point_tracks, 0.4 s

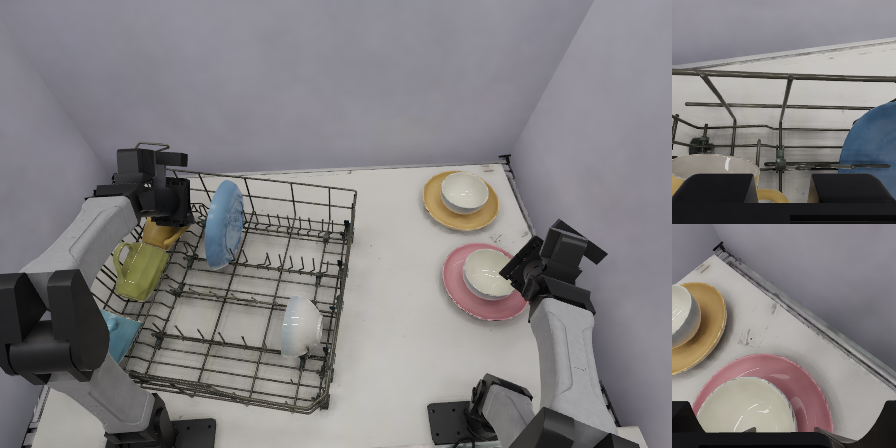R 383 117 817, 36 -11 93, 75 63 -21, 50. L -333 -6 888, 15 -6 99, 99 8 -14, 7. Camera 844, 0 -57 -82
0: (524.9, 296.3, 0.706)
1: (505.8, 269.0, 0.825)
2: (534.2, 291.1, 0.810)
10: (157.1, 224.3, 0.770)
11: (194.5, 221.7, 0.886)
12: (183.3, 220.8, 0.890)

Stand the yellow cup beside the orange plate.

0: (522.9, 270.2, 0.667)
1: (486.2, 246.0, 0.786)
2: (516.1, 264.4, 0.785)
10: (157.0, 205.1, 0.716)
11: (196.1, 202.9, 0.832)
12: (187.4, 202.2, 0.835)
